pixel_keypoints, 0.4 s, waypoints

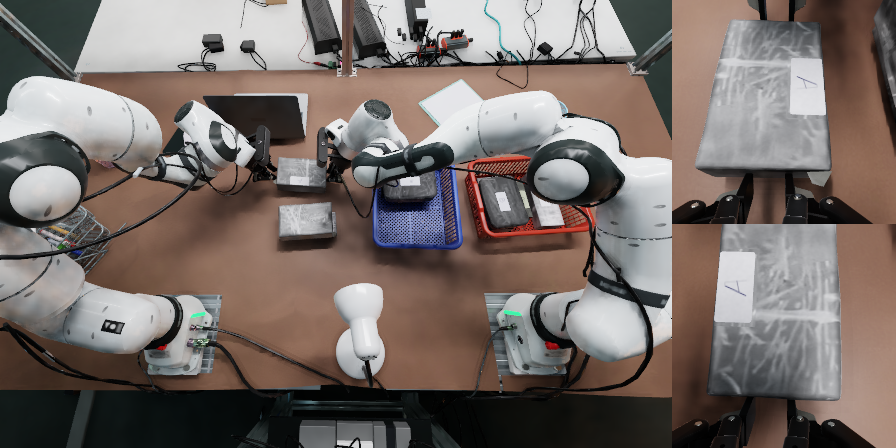R -22 -171 1004, -37 31 88, -1 -94 33, 30. L -217 -176 991, 44 27 85, 3 95 -32, 30. Camera 933, -2 -32 -95

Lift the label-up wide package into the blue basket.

R513407508499439508499425504 L422384421447425425447400430
